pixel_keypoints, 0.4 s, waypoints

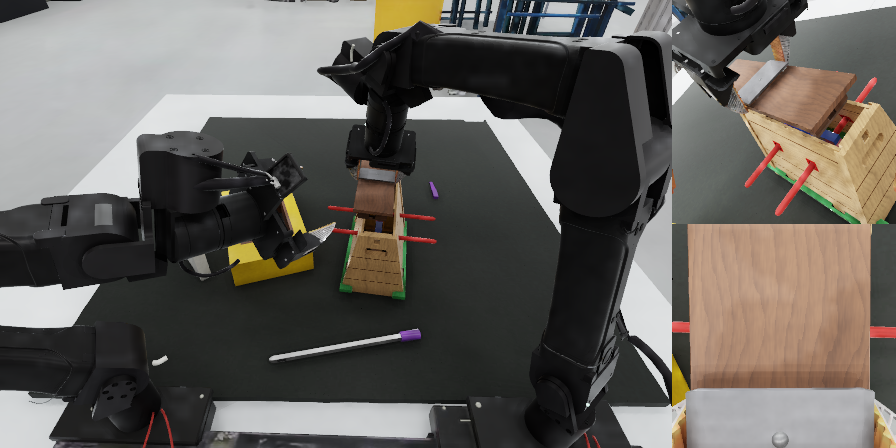R 73 -86 649, 1 46 89, 99 13 -8, 64. L -36 -33 495, 70 -24 67, 51 83 -23, 90. Camera 563, 0 -76 -65

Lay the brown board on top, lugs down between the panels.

R552372511535436509559439511 L395493500494516497453415502
